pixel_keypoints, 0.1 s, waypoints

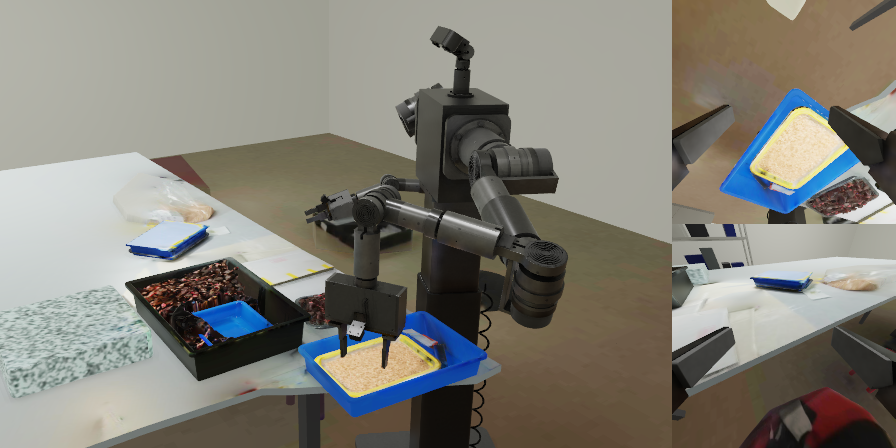R -91 -27 2329, -94 35 2, -10 -31 94, 80. L 55 259 1335, -1 94 35, -90 -16 40, 80. Camera 863, 0 -94 -34

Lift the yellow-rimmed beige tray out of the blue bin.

R506471501475496501473483501 L538622494512693495558715495
